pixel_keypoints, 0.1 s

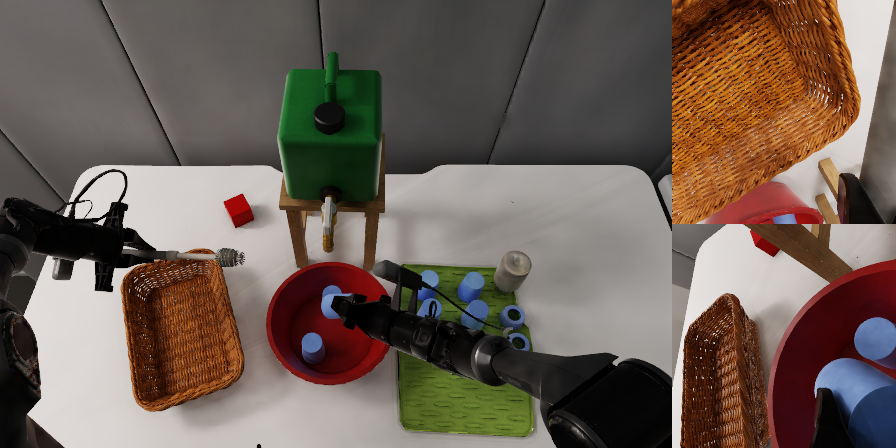R 20 138 814, -61 -14 78, 71 33 62, 38. L -329 53 839, 46 24 85, 7 -97 24, 14. Camera 896, -2 -54 -84

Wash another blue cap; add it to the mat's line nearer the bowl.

R563641503503603505510608478 L273510514333526510331543514
